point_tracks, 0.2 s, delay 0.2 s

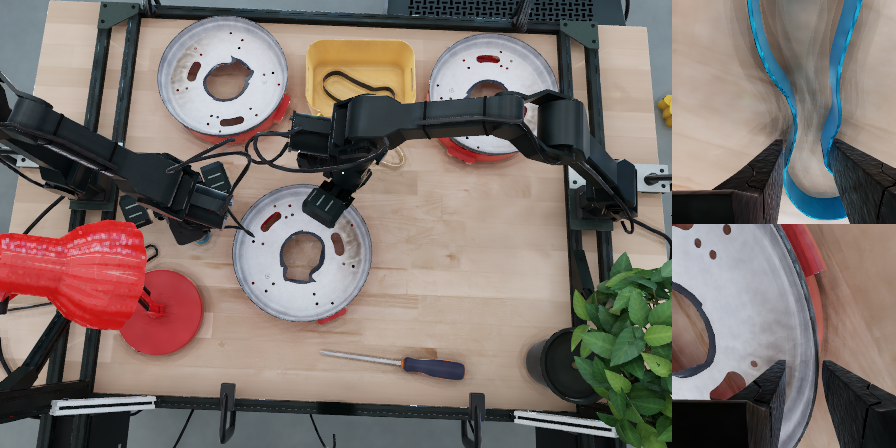R 8 -43 976, -16 46 87, 52 -72 47, 20. L -282 -51 1027, -9 -1 100, -93 36 -8, 24. Camera 1012, 1 -22 -98
0: (353.0, 161.6, 0.871)
1: (334.5, 207.3, 0.967)
2: (346.1, 191.7, 0.986)
10: (171.0, 193.3, 0.907)
11: (172.8, 200.7, 1.025)
12: (195.5, 192.3, 1.029)

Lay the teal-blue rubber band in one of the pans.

0: (362.6, 133.8, 0.828)
1: (342.3, 182.8, 0.926)
2: (354.8, 166.4, 0.944)
10: (171.0, 193.3, 0.907)
11: (178.9, 198.3, 1.026)
12: (189.2, 194.5, 1.027)
